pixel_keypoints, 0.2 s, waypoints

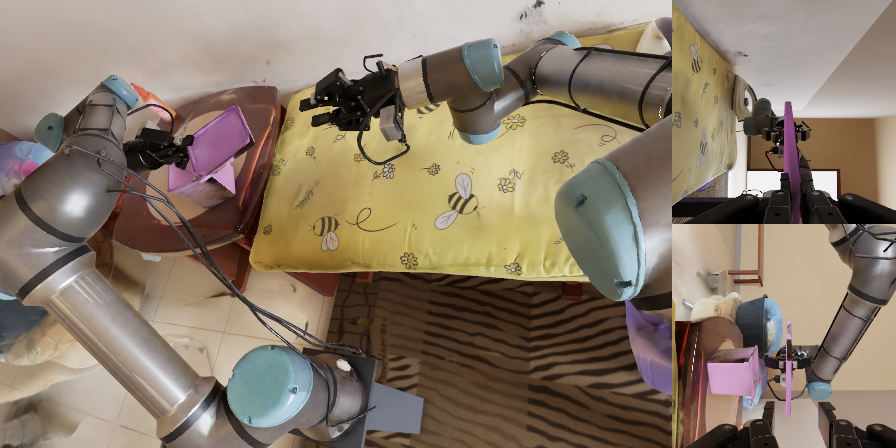R -44 -202 772, -89 12 43, -44 -42 -79, 40. L -308 -171 901, 89 -11 -43, -44 -42 -80, 10. Camera 729, -44 -42 -80

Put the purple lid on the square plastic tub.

R553301477498344482481309475 L286432538322396564329403555
